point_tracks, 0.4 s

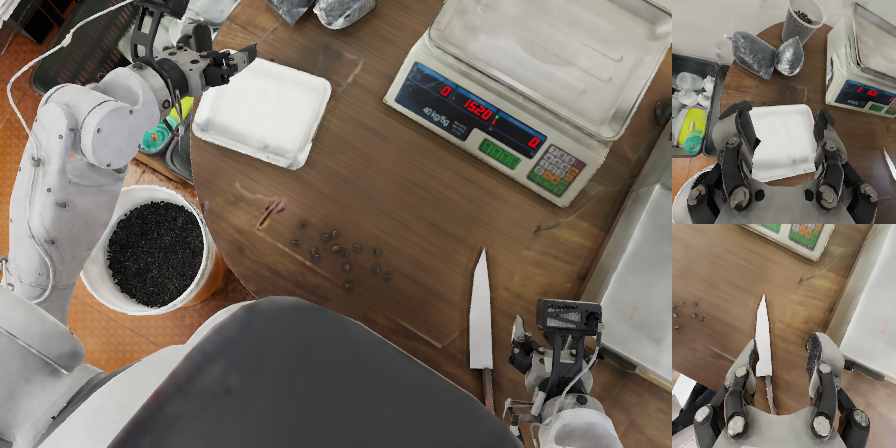R 282 137 837, 6 -58 81, 100 7 -2, 59. L -149 -250 855, 55 -56 62, 84 36 -41, 67. Camera 991, 0 -16 -99
0: (562.9, 394.3, 0.739)
1: (512.4, 321.6, 0.838)
2: (570.2, 326.0, 0.836)
10: (168.4, 81.2, 0.781)
11: (253.8, 53.3, 0.837)
12: (206.5, 38.2, 0.873)

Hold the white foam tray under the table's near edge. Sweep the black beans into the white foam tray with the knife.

0: (546.7, 424.4, 0.761)
1: (493.7, 355.9, 0.861)
2: (546.2, 353.8, 0.862)
10: (139.8, 106.4, 0.820)
11: (216.4, 72.5, 0.879)
12: (184.5, 66.7, 0.911)
